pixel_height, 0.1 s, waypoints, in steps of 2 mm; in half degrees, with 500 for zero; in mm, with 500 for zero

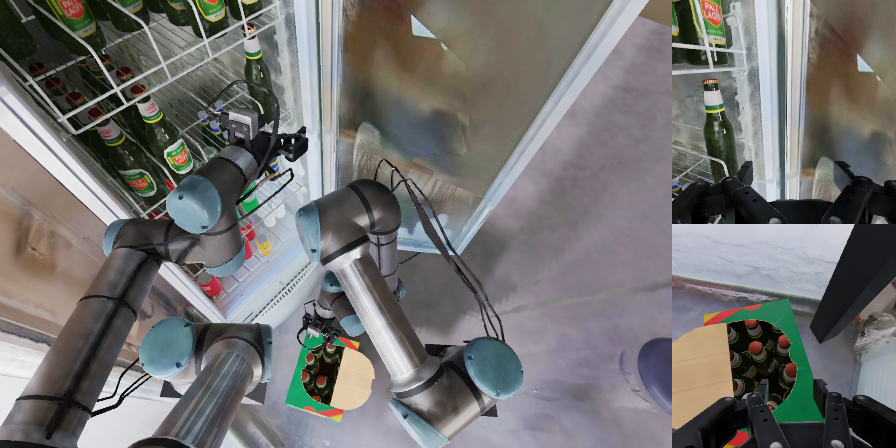R -47 1284 277, -20 91 -36, -88 0 48, 52. L -99 529 551, 34 31 89, 93 0 -36, 87. Camera 1695, 1 86 51, 100 -2 0

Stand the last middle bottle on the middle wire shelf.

R323362187499492500501 L285125583500499500501
